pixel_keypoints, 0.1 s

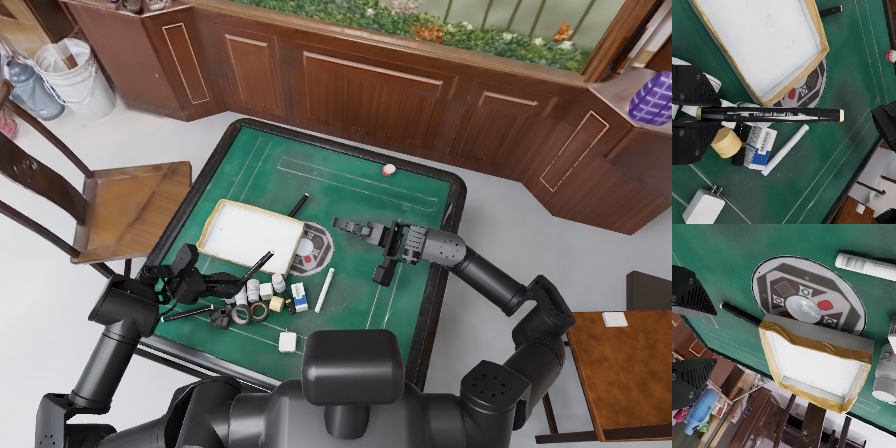R 11 1 1206, -72 -21 67, -62 -25 -74, 41. L -273 168 1132, 64 12 76, 51 68 -53, 15. Camera 1207, 1 -49 -87

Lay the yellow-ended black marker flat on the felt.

R535514500509504497498497503 L375576527416576521413568515
